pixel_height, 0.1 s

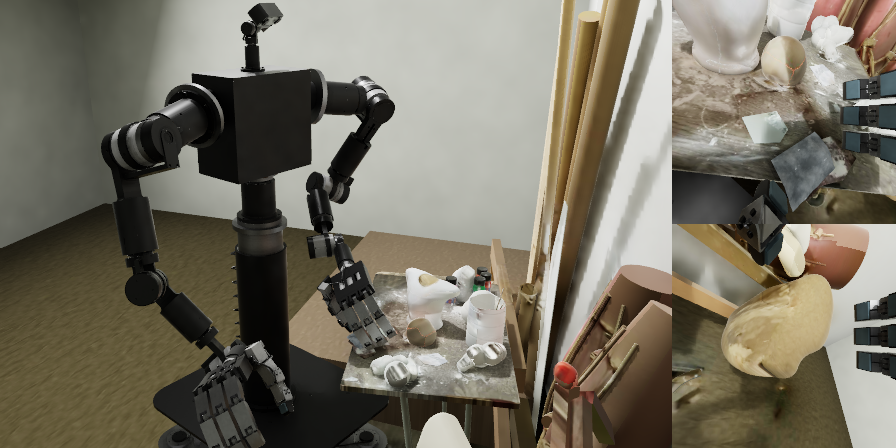R -132 799 1032, 58 77 -28, 52 -8 85, 114, tips -112 -40 144, -161 -173 131, -137 -196 130, -110 -215 123. L 70 864 1509, 40 90 17, 67 -16 -73, 94, tips -109 49 141, -143 154 135, -118 175 135, -92 194 127. Base. Head 28 52. Camera 895, 0 34 94, 100 0 0

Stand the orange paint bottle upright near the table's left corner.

R270422096500500500500i500500500r500500500 L361328040500500500497t500501500i501499500m501498501r501498501 B500500500 E499500
